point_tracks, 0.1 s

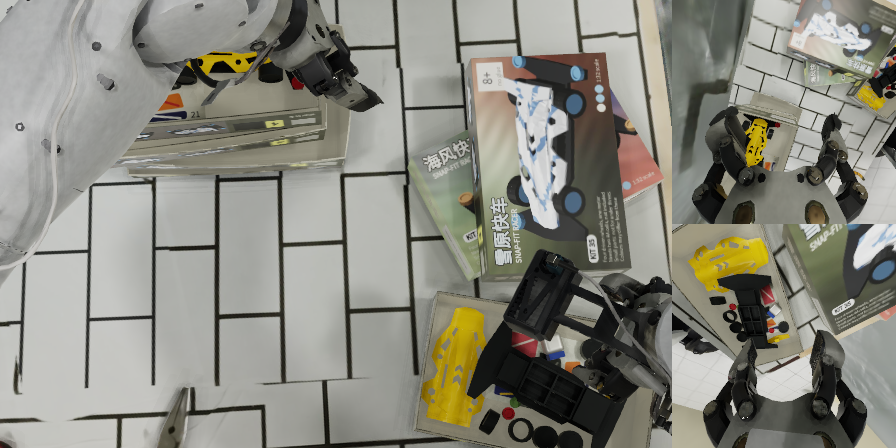R 245 103 841, -17 8 98, 47 -87 15, 76. L 7 -156 786, 47 2 88, 38 90 -22, 106. Camera 940, 0 -22 -97
0: (670.1, 341.5, 0.723)
1: (578.4, 381.9, 0.833)
2: (622.9, 289.9, 0.848)
10: (270.5, 13.2, 0.680)
11: (372.1, 107.9, 0.772)
12: (317.1, -17.0, 0.800)

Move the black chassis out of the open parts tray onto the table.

0: (641.4, 361.1, 0.722)
1: (560.5, 408.6, 0.833)
2: (608.4, 307.9, 0.849)
10: (230.9, -1.4, 0.683)
11: (328.3, 98.9, 0.779)
12: (286.9, -31.1, 0.801)
